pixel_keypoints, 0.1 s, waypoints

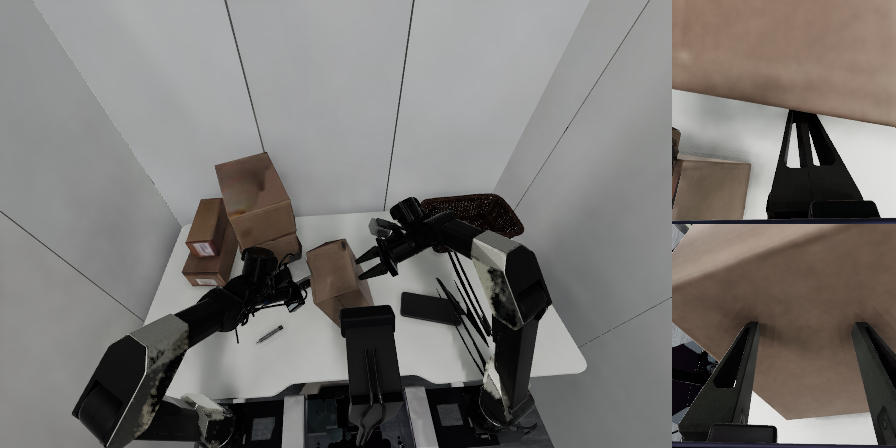R 62 112 713, -85 48 21, -7 -50 86, 58. L -60 149 721, 70 2 72, 41 82 -41, 0. Camera 799, -3 -66 -75

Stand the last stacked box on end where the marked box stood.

R572542526533592509527561519 L450589482489589490487578489
